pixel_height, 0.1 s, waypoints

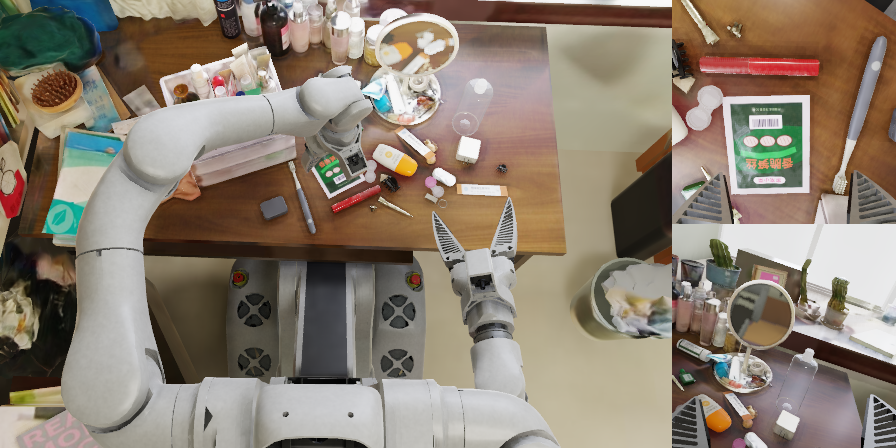R 254 1031 378, 2 34 94, 95 -30 9, 119. L -2 1211 567, -8 98 16, -88 0 -48, 93. Camera 1306, 1 95 32, 100 -1 0

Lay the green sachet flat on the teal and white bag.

L339154095500500499504
